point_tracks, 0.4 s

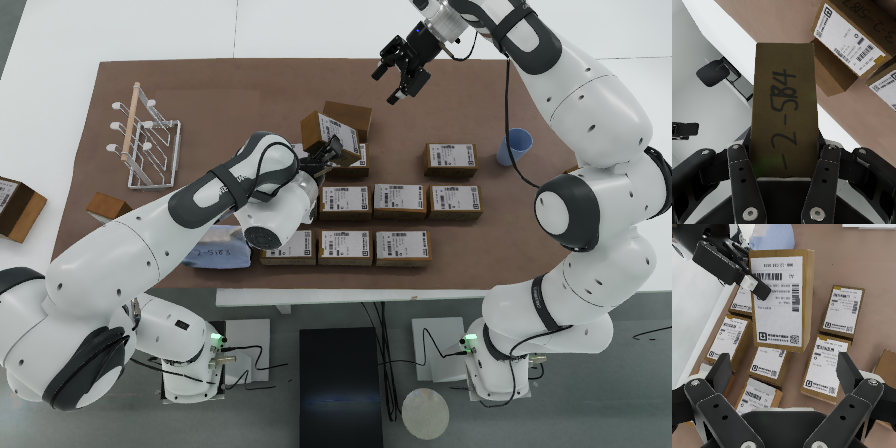R 103 -304 965, -63 60 49, -32 -78 54, 88. L -21 -190 1016, 32 -64 70, -69 34 63, 55. Camera 1135, -1 -37 -93
0: (419.3, 48.8, 0.906)
1: (390.4, 106.0, 0.935)
2: (372.4, 77.2, 0.994)
10: (309.1, 172.6, 0.932)
11: (317.1, 152.2, 1.039)
12: (338.2, 137.8, 0.992)

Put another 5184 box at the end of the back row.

0: (410.9, 59.6, 0.911)
1: (382.2, 116.0, 0.942)
2: (365.0, 86.5, 1.000)
10: (308.8, 172.4, 0.932)
11: (322.2, 148.2, 1.027)
12: (332.0, 141.5, 1.005)
